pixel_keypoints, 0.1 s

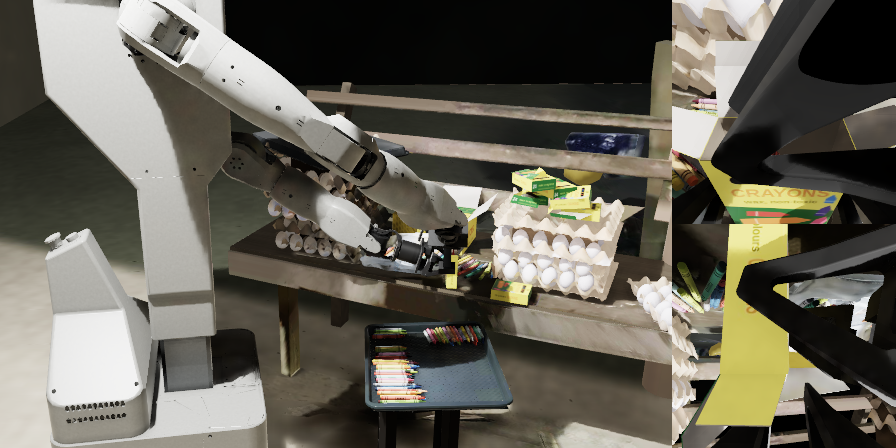R 304 50 2016, 13 27 95, -99 -4 15, 23. L 312 110 2029, 96 28 -2, -12 34 -93, 71. Base. Camera 856, 0 -94 -34

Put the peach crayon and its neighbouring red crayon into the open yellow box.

R612503493622521493603520493 L571542499613574495612549504 B500500500
